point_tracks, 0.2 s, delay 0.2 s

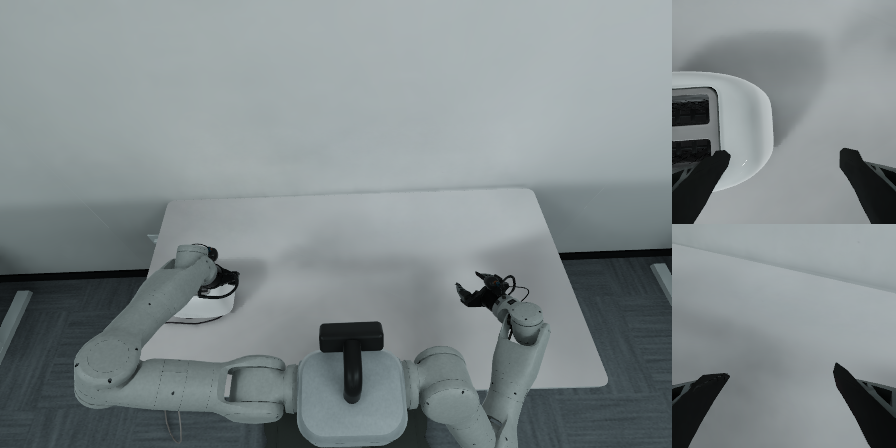R 435 182 1216, -31 -33 89, 91 -37 18, 82. L -367 187 1193, 3 32 95, 100 0 -3, 82. Camera 1308, -2 -55 -84
0: (492.7, 297.9, 1.109)
1: (454.5, 285.4, 1.207)
2: (480.8, 273.2, 1.225)
10: (209.6, 274.8, 1.079)
11: (238.5, 281.8, 1.191)
12: (207.3, 281.5, 1.195)

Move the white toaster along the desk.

10: (207.4, 275.6, 1.077)
11: (236.1, 282.5, 1.190)
12: (204.6, 282.9, 1.191)
